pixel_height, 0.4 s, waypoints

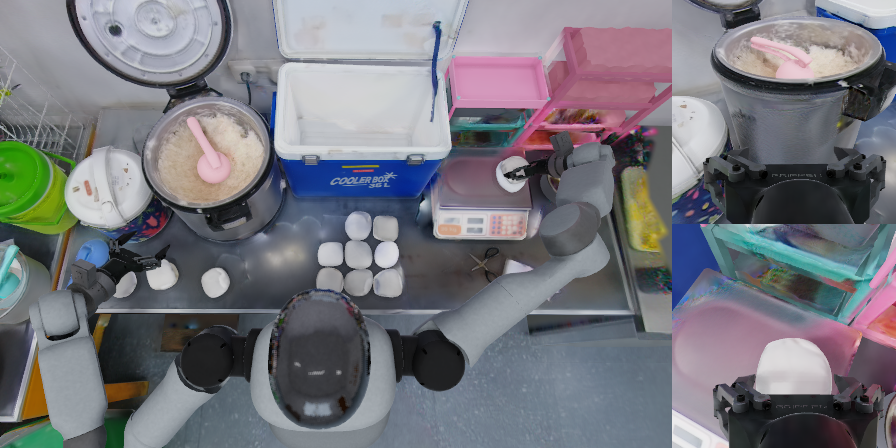R 604 1145 594, -17 90 39, 91 0 41, 93. L -483 1023 318, 29 57 76, 93 2 -37, 102. Camera 1308, 1 94 33, 100 -1 0

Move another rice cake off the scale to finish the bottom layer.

R517169172500500500475 L153238286500500500501
